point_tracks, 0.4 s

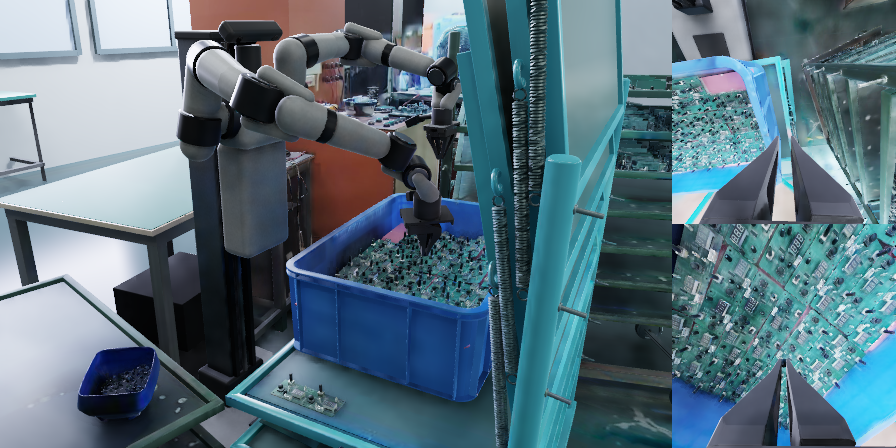R 192 57 1191, 3 87 49, 99 -8 7, 5. L 299 -197 1569, 3 93 36, 62 -30 72, 14. Camera 666, 0 -94 -34
0: (427.3, 201.1, 1.132)
1: (418.9, 250.9, 1.190)
2: (430.3, 249.9, 1.192)
10: (442.2, 112.8, 1.526)
11: (443.5, 153.8, 1.582)
12: (437.8, 156.3, 1.557)

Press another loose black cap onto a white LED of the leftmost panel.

0: (413.0, 208.2, 1.049)
1: (406.1, 262.5, 1.103)
2: (415.5, 260.8, 1.108)
10: (442.2, 112.8, 1.526)
11: (443.4, 153.8, 1.582)
12: (437.8, 156.3, 1.557)
